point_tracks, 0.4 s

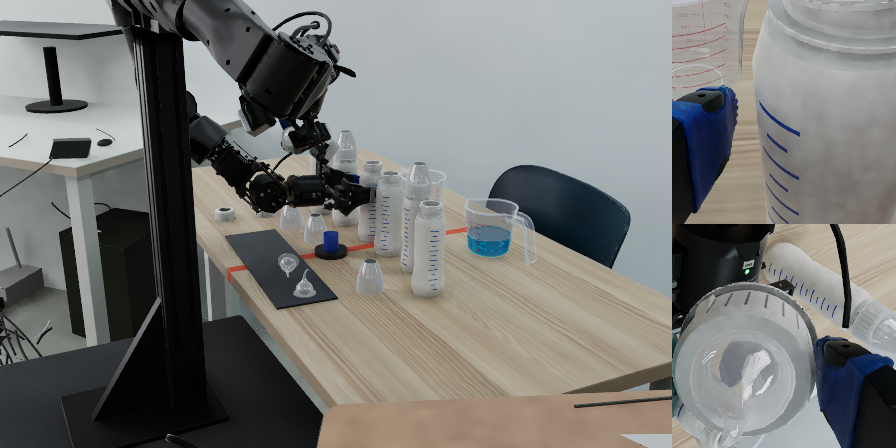R -69 -140 1208, -21 43 88, -40 -85 33, 38. L 61 -67 1375, 95 -6 32, 32 32 -89, 56. Camera 508, 0 -94 -34
0: (306.2, 94.1, 1.103)
1: (300.4, 152.3, 1.199)
2: (286.6, 123.0, 1.218)
10: (306.6, 190.8, 1.337)
11: (376.5, 193.8, 1.341)
12: (361.8, 182.3, 1.409)

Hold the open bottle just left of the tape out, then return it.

0: (306.3, 94.2, 1.103)
1: (298.5, 148.1, 1.202)
2: (288.7, 127.3, 1.215)
10: (306.6, 190.8, 1.338)
11: (373.6, 191.6, 1.355)
12: (364.2, 184.2, 1.398)
